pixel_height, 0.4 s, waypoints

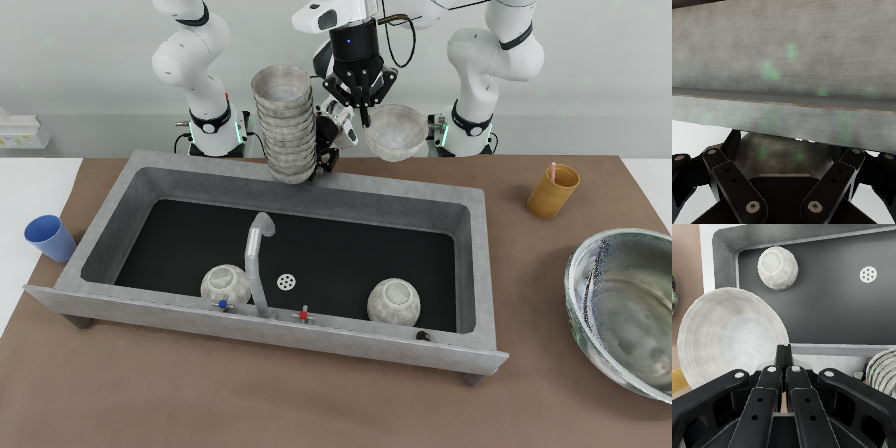R 61 506 593, 19 94 -29, -96 25 16, 2. L -90 759 697, -47 10 -88, 88 1 -47, 85. Camera 895, 1 81 58, 100 -2 0

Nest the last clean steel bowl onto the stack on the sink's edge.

R284042481499497495498 L294172135500500500496
